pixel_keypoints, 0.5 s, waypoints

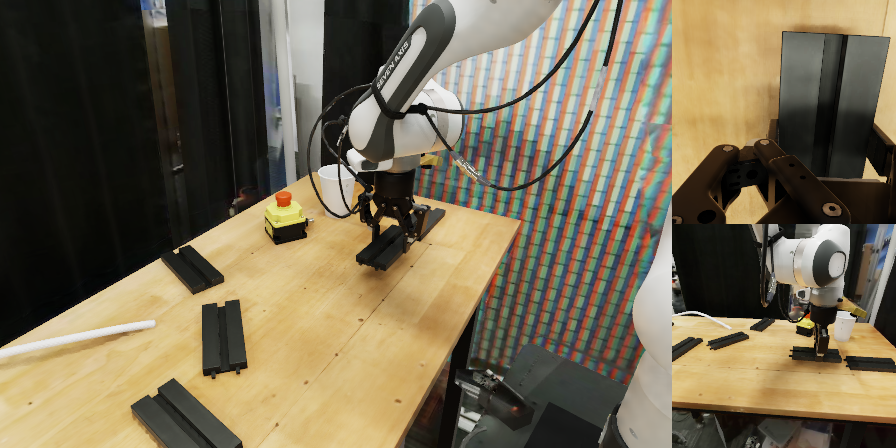R 110 40 917, 0 89 46, 85 24 -47, 64. Camera 508, 0 -88 -47

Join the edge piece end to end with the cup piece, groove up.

R557460531540533524568545536
